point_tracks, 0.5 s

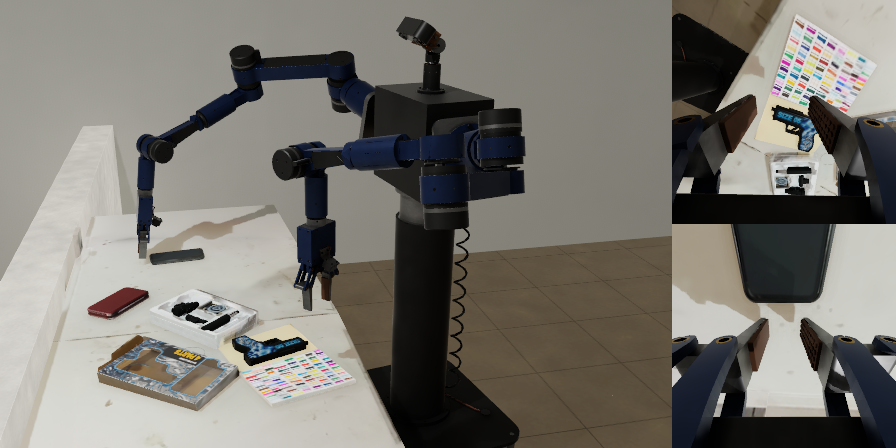R -581 82 2163, -13 94 30, 30 33 -89, 33. L -42 169 1588, 0 94 34, -62 26 -74, 53. Base. Head -8 55. Camera 853, 0 -94 -34
0: (144.1, 213.5, 2.126)
1: (141.6, 248.3, 2.186)
2: (142.8, 254.7, 2.139)
10: (316.7, 250.1, 1.547)
11: (306.2, 306.5, 1.561)
12: (327.6, 295.1, 1.615)
base: (0.000, 0.000, 0.000)
head: (-0.138, 0.959)

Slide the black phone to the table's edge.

0: (146.2, 218.5, 2.131)
1: (143.7, 253.1, 2.191)
2: (144.9, 259.6, 2.143)
10: (316.7, 250.2, 1.547)
11: (306.1, 306.6, 1.561)
12: (327.7, 295.0, 1.615)
head: (-0.137, 0.956)
